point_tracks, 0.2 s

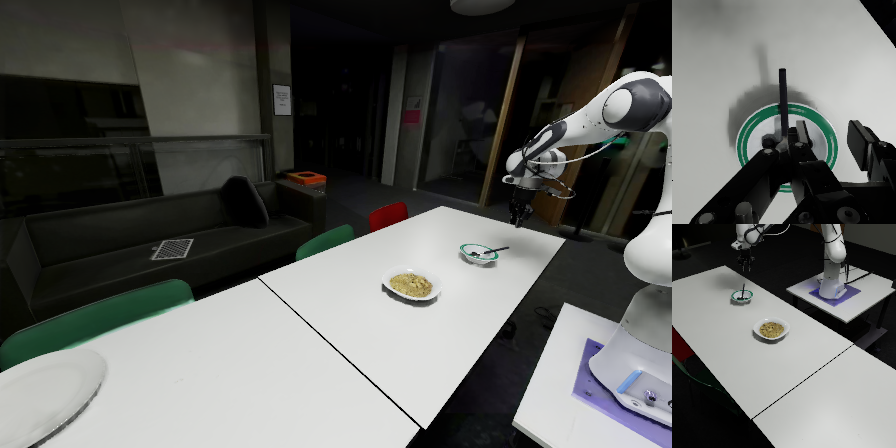R 767 -2 1143, -2 92 40, -3 40 -92, 36. Camera 609, 3 -93 -38
0: (523.9, 196.6, 1.096)
1: (511.7, 221.0, 1.169)
2: (519.5, 226.2, 1.117)

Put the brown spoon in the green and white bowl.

0: (525.5, 196.6, 1.086)
1: (514.4, 221.6, 1.157)
2: (522.3, 226.6, 1.105)
